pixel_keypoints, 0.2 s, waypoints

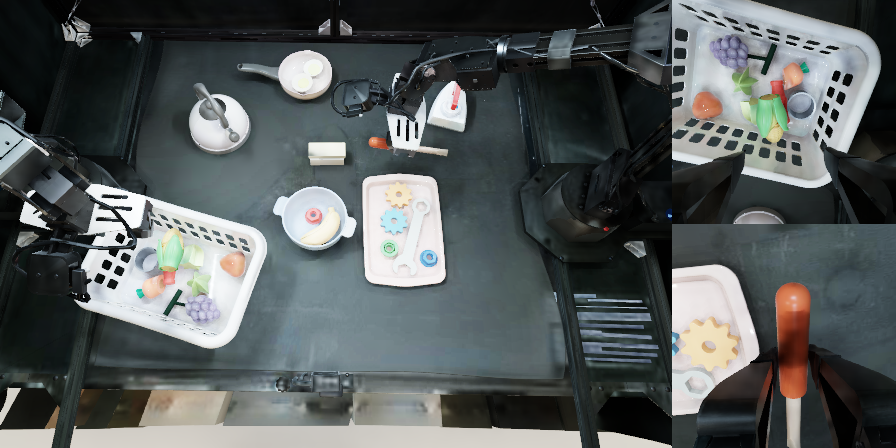R 111 -152 816, -13 35 93, 9 -93 37, 18. L -313 11 632, 0 35 94, -100 -4 1, 62. Camera 784, 0 -35 -94

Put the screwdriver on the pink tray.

R576335490553397495555385487 L245461501261509501319512501
